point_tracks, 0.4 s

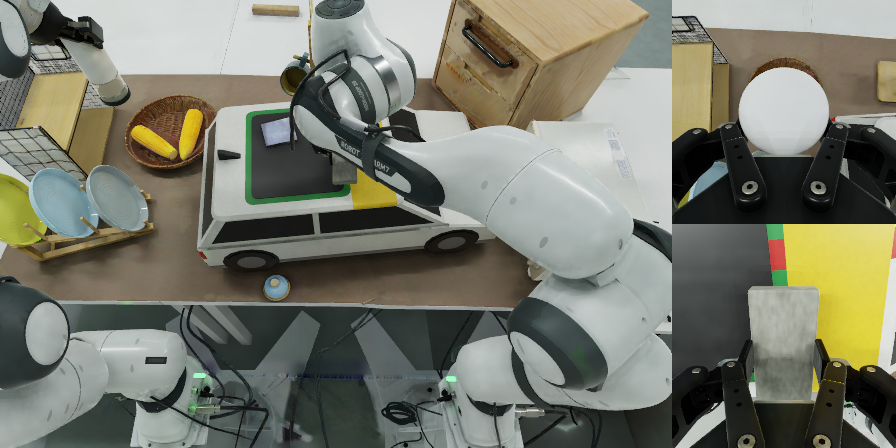R 18 -136 857, 4 47 88, 100 -2 -3, 51. L -499 -355 804, -1 -11 99, 100 -4 1, 62. Camera 979, -2 -48 -88
0: (343.0, 119.3, 0.751)
1: (327.4, 159.5, 0.858)
2: (361.4, 158.5, 0.856)
10: (39.3, 20.2, 0.685)
11: (103.6, 43.1, 0.804)
12: (61.8, 44.6, 0.804)

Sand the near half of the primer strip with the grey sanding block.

0: (373.6, 133.2, 0.747)
1: (362.4, 172.5, 0.852)
2: (377.5, 171.3, 0.852)
10: (39.3, 20.3, 0.685)
11: (93.3, 43.5, 0.804)
12: (72.1, 44.2, 0.804)
